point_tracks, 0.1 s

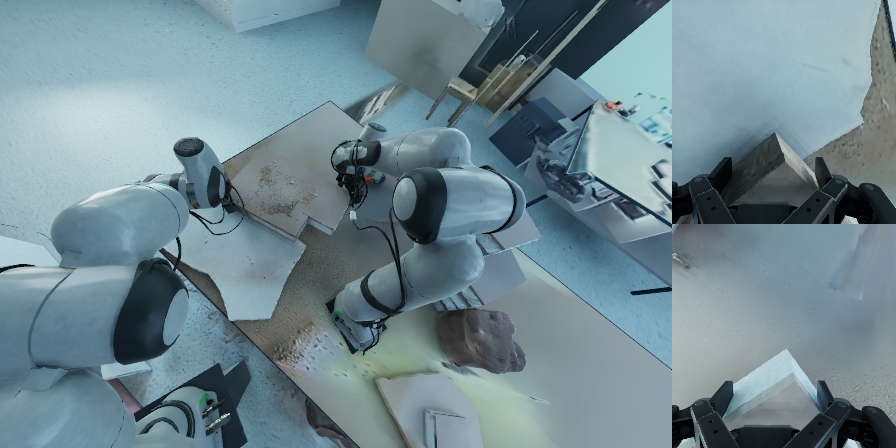R 36 -114 994, -28 57 77, 52 77 -38, 90. L -419 -96 886, -16 28 95, -38 -90 20, 90. Camera 919, 25 -43 -87
0: (353.1, 178.7, 0.901)
1: (337.6, 189.7, 1.015)
2: (350.7, 207.5, 0.973)
10: (220.3, 186.6, 0.772)
11: (226.4, 187.7, 0.897)
12: (234.2, 212.1, 0.875)

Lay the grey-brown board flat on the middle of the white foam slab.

0: (339.7, 180.6, 0.863)
1: (324.7, 191.6, 0.976)
2: (337.2, 210.6, 0.934)
10: (223.1, 188.4, 0.744)
11: (231.4, 188.4, 0.871)
12: (239.0, 213.8, 0.849)
